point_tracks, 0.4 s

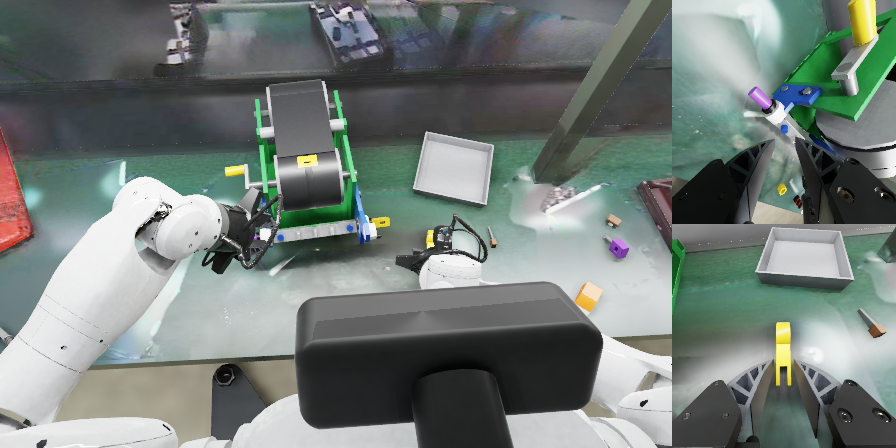R 192 71 952, 8 -14 99, 99 12 -6, 26. L -124 19 832, 37 10 92, 45 -89 -9, 35. Camera 872, 0 -50 -87
0: (438.5, 273.8, 0.833)
1: (419.3, 257.7, 0.953)
2: (441.8, 260.6, 0.950)
10: (226.6, 228.9, 0.721)
11: (273.1, 221.2, 0.830)
12: (259.5, 248.5, 0.835)

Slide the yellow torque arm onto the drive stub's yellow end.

0: (440.2, 270.1, 0.818)
1: (426.9, 255.2, 0.937)
2: (437.0, 256.5, 0.936)
10: (226.5, 228.8, 0.721)
11: (273.1, 220.9, 0.830)
12: (259.2, 248.7, 0.835)
